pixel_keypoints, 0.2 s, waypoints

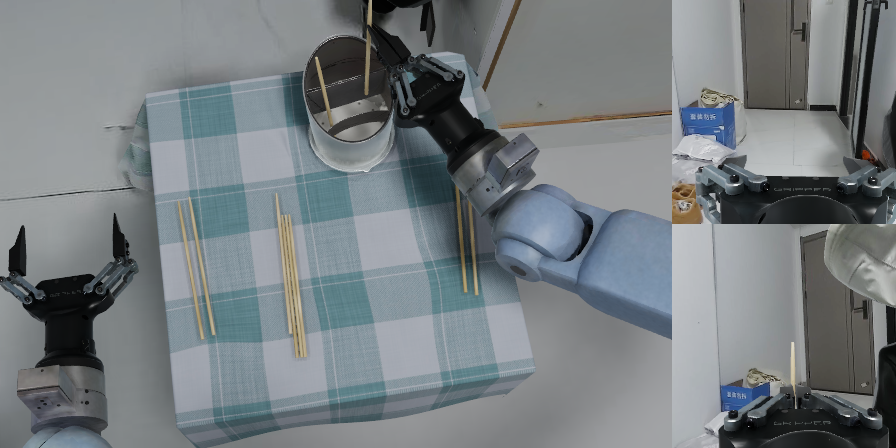R 43 -221 978, -59 -78 18, 80 -56 22, 3. L -305 -6 982, -15 -87 47, 99 -14 5, 103. Camera 1129, 0 -32 -95

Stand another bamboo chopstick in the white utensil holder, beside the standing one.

R599354531530245532542233531 L235636500291482500179504500
